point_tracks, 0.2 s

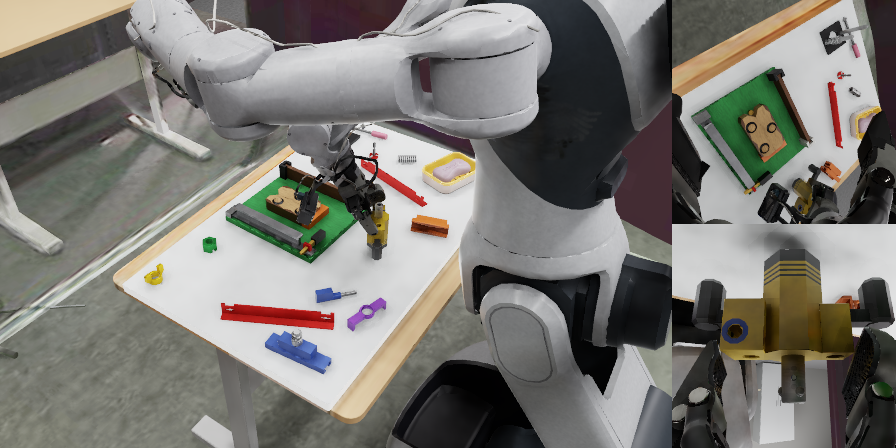R 77 -12 1262, 49 69 52, 7 -63 77, 86. L -237 -285 1236, 14 12 98, 77 -63 -3, 108. Camera 883, 0 -77 -64
0: (345.5, 174.2, 1.199)
1: (373.7, 235.0, 1.222)
2: (375.2, 202.1, 1.303)
10: (193.7, 55.9, 1.118)
11: (240.6, 58.4, 1.234)
12: (190.8, 100.1, 1.238)

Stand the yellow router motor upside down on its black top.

0: (345.7, 177.3, 1.202)
1: (374.2, 231.5, 1.239)
2: (375.2, 211.0, 1.290)
10: (193.7, 55.9, 1.118)
11: (240.8, 58.2, 1.234)
12: (190.5, 100.2, 1.238)
